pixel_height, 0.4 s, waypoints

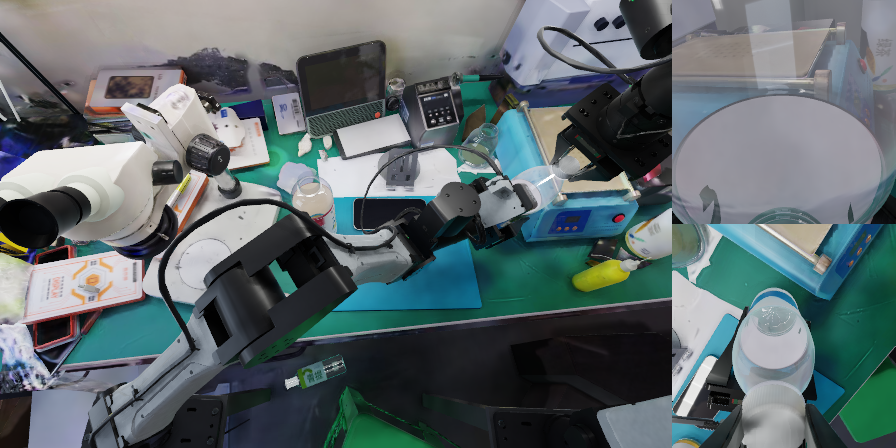R 310 367 255, 1 99 14, 59 10 -80, 29. L 305 509 272, 91 16 39, 37 12 -92, 63. Camera 596, -1 91 42, 100 1 0

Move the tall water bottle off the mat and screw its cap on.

R568165230500533506471 L512204088499500499490
